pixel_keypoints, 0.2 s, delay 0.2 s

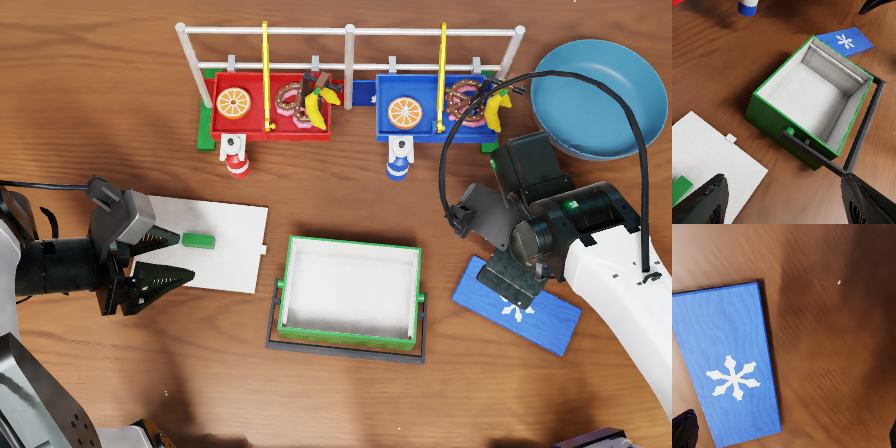R 236 34 818, 13 13 98, 57 -82 3, 88. L -185 40 756, 84 -4 54, 42 69 -59, 54. Camera 901, -1 -33 -94

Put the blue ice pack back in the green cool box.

R722556512675646493714532520 L232563500349585502333520498
